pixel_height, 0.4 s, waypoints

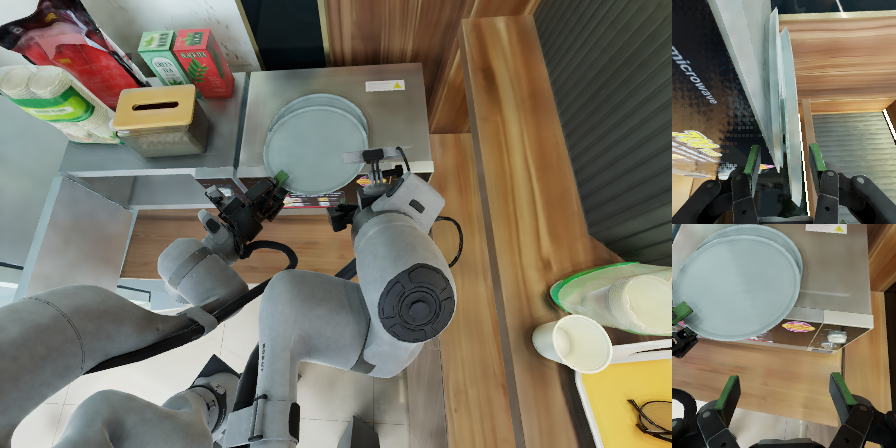R 18 538 238, -9 77 64, 99 0 15, 85. L -173 647 340, 65 -1 76, 0 -100 -1, 48. Camera 956, -7 94 33, 100 8 0

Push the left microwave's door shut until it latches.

R368200418500501500501 L282185310500500498499
